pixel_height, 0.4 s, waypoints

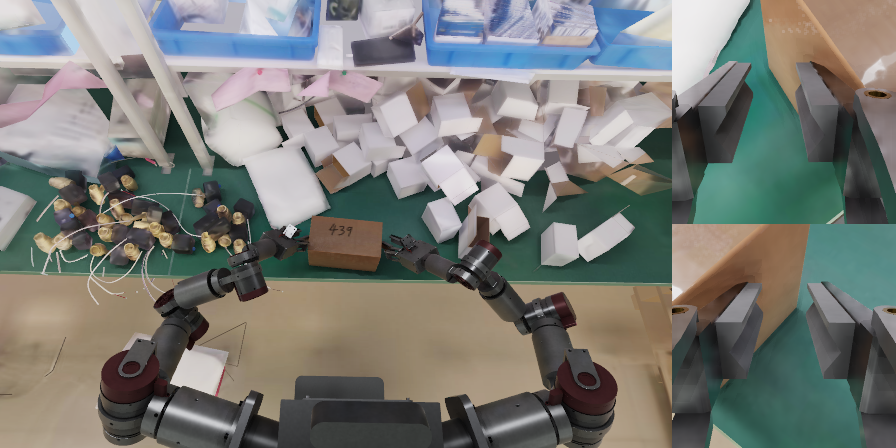R 189 1157 474, -39 73 57, 82 -1 57, 25. L -85 1154 493, 34 80 50, 82 1 -58, 24. Camera 1274, 2 91 42, 100 -2 0

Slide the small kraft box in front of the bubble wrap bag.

R384241120501496501501 L298237121500497500502
